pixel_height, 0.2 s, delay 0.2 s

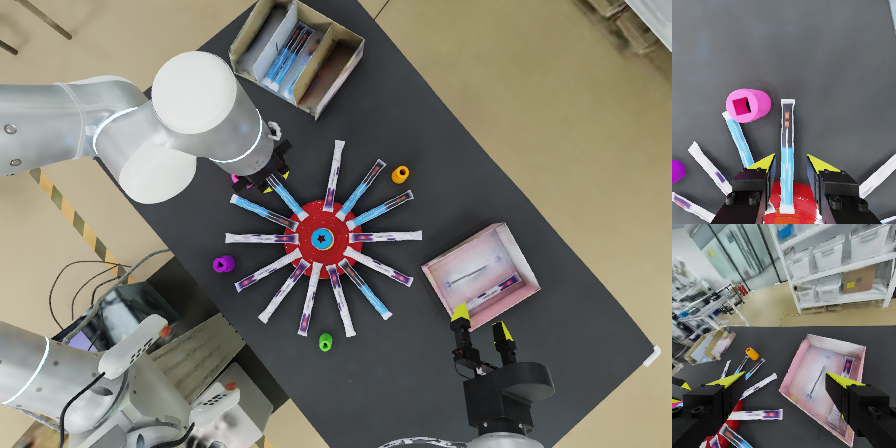R 243 644 -131, 9 64 76, 83 37 -41, 85. L -127 779 132, 10 99 -12, 75 0 66, 34. Camera 845, 0 100 5, 100 0 0

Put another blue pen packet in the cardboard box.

L275186060500500500502
